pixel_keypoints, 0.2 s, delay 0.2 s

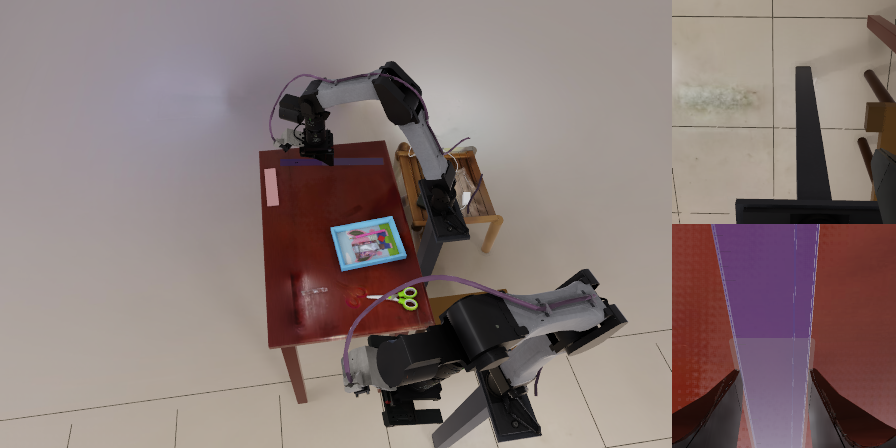R -22 -200 1385, 1 57 82, -4 -82 57, 28. L 112 283 752, -43 58 70, -14 -80 58, 86. Camera 1076, 0 -57 -82

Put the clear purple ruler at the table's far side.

R483371474482422478487408474 L608712500559702502573801498
